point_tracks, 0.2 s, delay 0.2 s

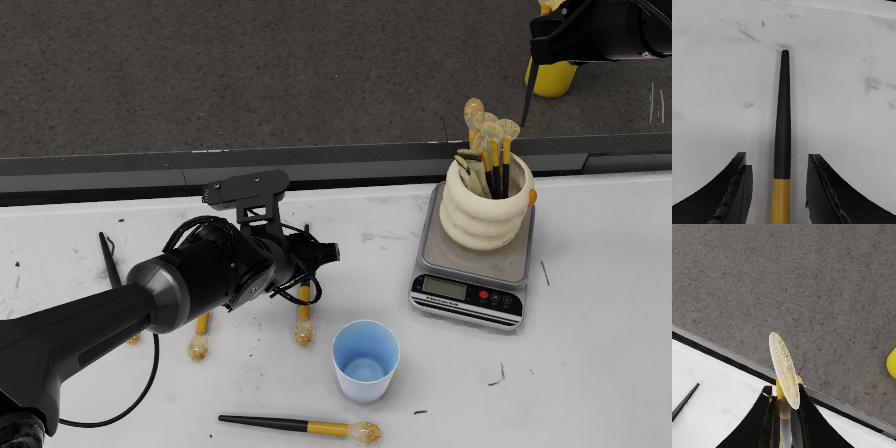R 192 -178 573, -40 -21 89, 86 -41 29, 6. L -57 44 768, 18 7 98, 98 -14 -17, 29. Camera 717, 0 -59 -81
0: (661.7, 16.6, 0.466)
1: (536.6, 32.3, 0.569)
2: (558.9, 23.1, 0.577)
10: (260.5, 258.9, 0.651)
11: (309.0, 257.5, 0.764)
12: (270.4, 262.7, 0.772)

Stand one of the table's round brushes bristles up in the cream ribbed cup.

0: (641.3, 67.6, 0.503)
1: (528.8, 73.4, 0.607)
2: (547.2, 65.4, 0.613)
10: (277.8, 257.2, 0.669)
11: (317.5, 261.8, 0.785)
12: (278.3, 265.2, 0.790)
